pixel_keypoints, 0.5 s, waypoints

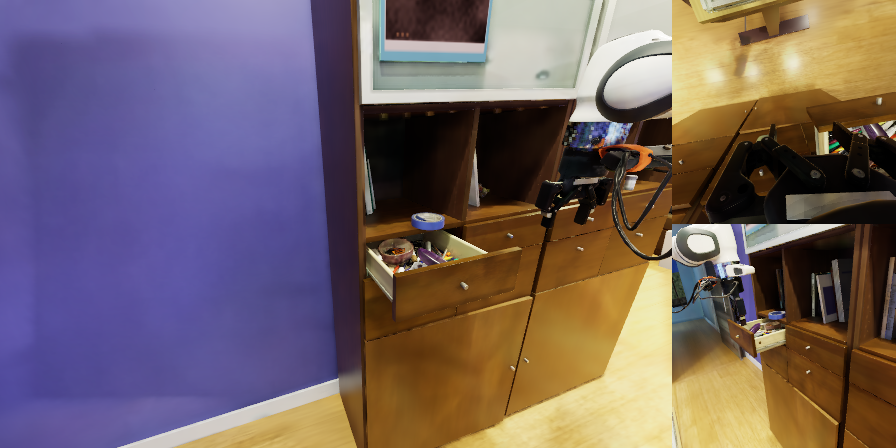R 509 1 562, 4 91 41, -99 9 -11, 80. Camera 281, -6 -94 -34

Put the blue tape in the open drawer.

R687410553684479575651484576
